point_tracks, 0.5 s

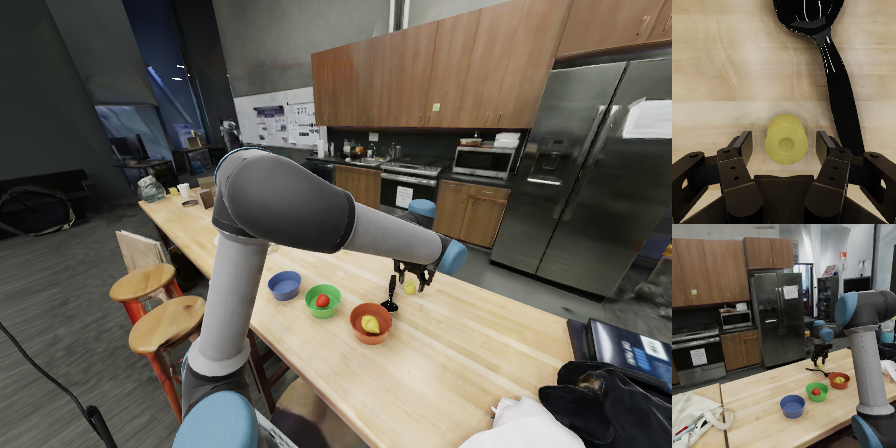R 262 208 771, 4 89 45, -77 -26 59, 57. Camera 576, -5 -89 -44
0: (415.4, 255.4, 0.716)
1: (422.3, 288.7, 0.748)
2: (400.9, 279.4, 0.793)

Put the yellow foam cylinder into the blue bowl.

0: (414.8, 257.4, 0.720)
1: (421.6, 290.5, 0.752)
2: (400.3, 281.1, 0.797)
